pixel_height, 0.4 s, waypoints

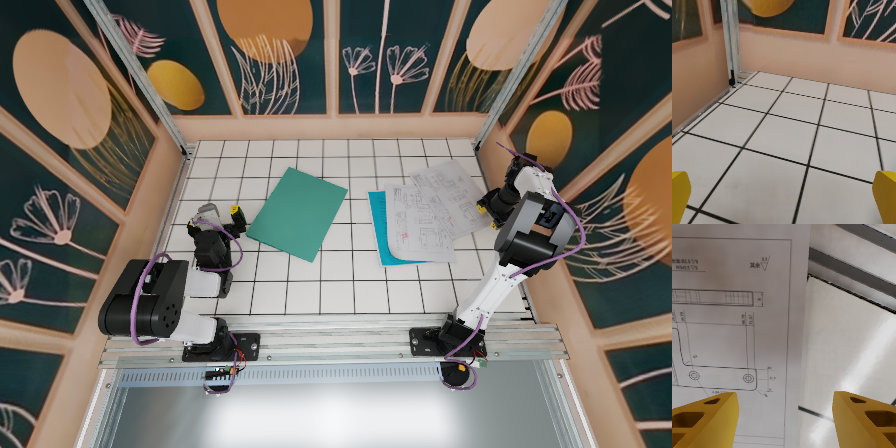R 489 790 478, 6 100 8, 41 4 -91, 47. L -352 721 451, -29 12 95, 95 -6 30, 93. Camera 845, 0 87 50, 100 0 0

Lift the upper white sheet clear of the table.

R489221051489505507499
